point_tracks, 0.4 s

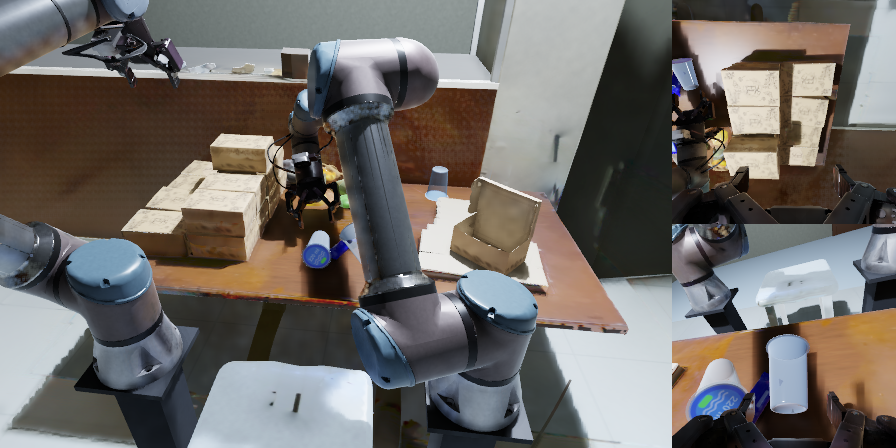R -51 0 1092, 15 95 -27, -97 20 17, 76. L -382 -295 897, 6 51 86, -99 -5 9, 87. Camera 643, 0 -85 -53
0: (310.4, 181.3, 1.125)
1: (334.2, 220.4, 1.084)
2: (298.8, 227.7, 1.100)
10: (128.9, 34.6, 0.794)
11: (131.9, 84.6, 0.902)
12: (180.3, 85.4, 0.892)

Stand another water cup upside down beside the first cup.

0: (312.9, 199.3, 1.109)
1: (337.2, 239.7, 1.068)
2: (301.1, 246.8, 1.085)
10: (129.0, 34.6, 0.794)
11: (131.9, 84.6, 0.902)
12: (180.3, 85.4, 0.892)
